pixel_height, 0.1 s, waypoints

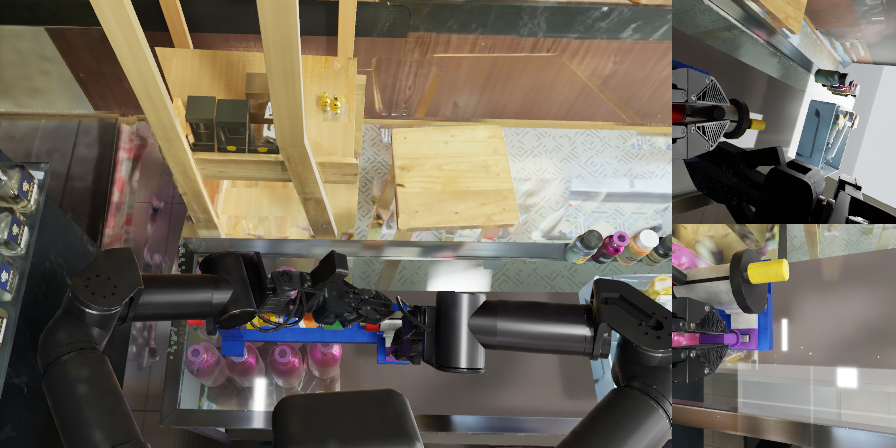R 152 1246 249, -19 98 0, -1 0 -100, 10. L 123 1201 317, 86 51 0, 13 -22 -97, 15. Camera 1342, 2 92 39, 100 -2 0

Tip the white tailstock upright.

R399348090500500500490 L387310143499501499485
